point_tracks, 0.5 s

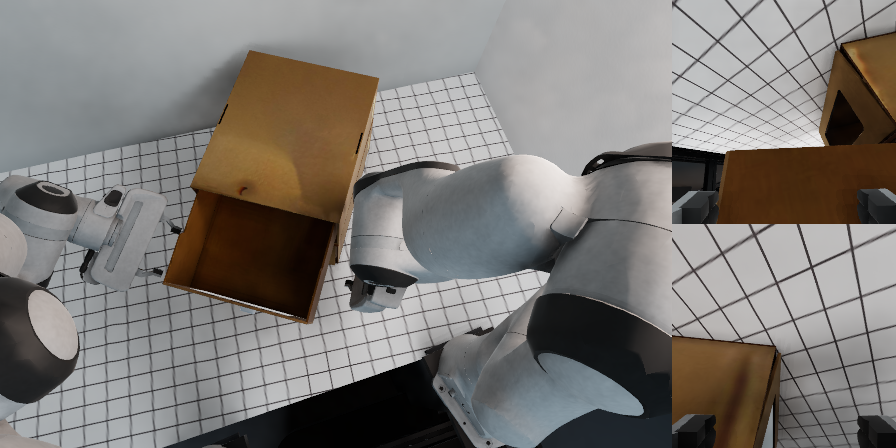R 40 82 896, -51 12 85, -21 94 -26, 78. L -343 54 853, 82 38 43, 34 -92 16, 77. Camera 998, 0 -36 -93
0: (389.8, 260.0, 0.794)
1: (359.4, 240.5, 0.909)
2: (350.1, 285.3, 0.884)
10: (103.3, 228.3, 0.802)
11: (175.9, 228.3, 0.861)
12: (156.1, 273.5, 0.846)

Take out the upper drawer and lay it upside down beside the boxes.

0: (392.5, 277.7, 0.754)
1: (356.4, 254.5, 0.865)
2: (344.4, 301.1, 0.835)
10: (110.0, 229.7, 0.822)
11: (180.8, 226.3, 0.875)
12: (163.9, 272.0, 0.855)
